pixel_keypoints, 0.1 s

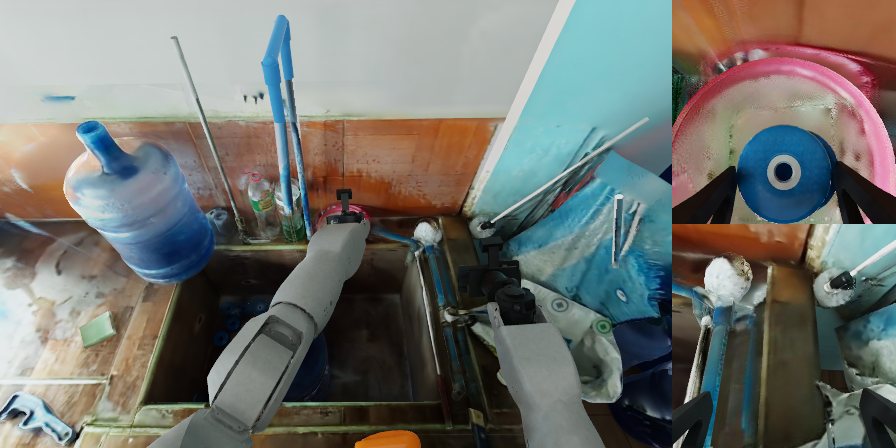R 360 108 828, 10 -25 96, 99 -11 -13, 89. L 24 4 1021, -5 -2 100, 100 -8 5, 60. Base. Camera 897, -2 -61 -79

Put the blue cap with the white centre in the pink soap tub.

R661596500 L514507500527504500497507501 B500500500
